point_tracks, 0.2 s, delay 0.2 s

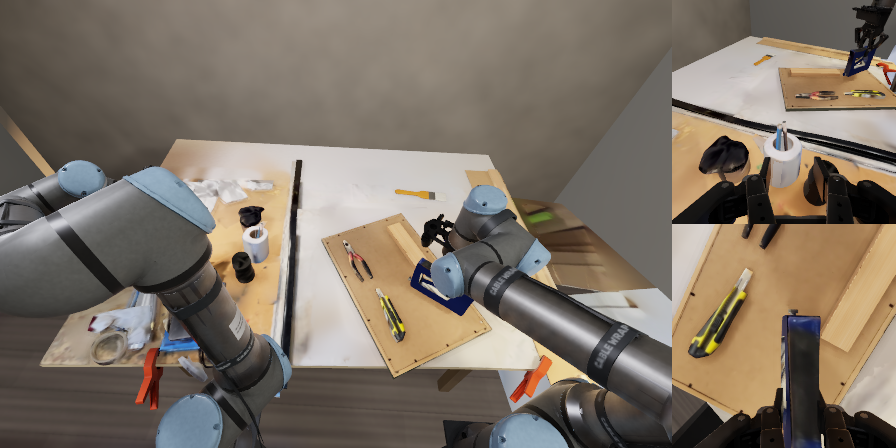R 299 153 882, -3 66 75, 59 -60 55, 31. L -378 -27 905, 80 22 56, 30 67 -68, 46. Camera 899, 3 -66 -75
0: (457.2, 253.6, 0.792)
1: (439.7, 285.3, 0.868)
2: (447.2, 272.6, 0.896)
10: (156.6, 204.1, 0.837)
11: (203.7, 222.3, 0.882)
12: (203.4, 207.3, 0.927)

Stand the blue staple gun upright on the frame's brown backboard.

0: (453.8, 259.4, 0.802)
1: (439.9, 285.7, 0.888)
2: (442.9, 280.6, 0.899)
10: (156.7, 204.1, 0.837)
11: (203.8, 222.3, 0.883)
12: (203.4, 207.4, 0.927)
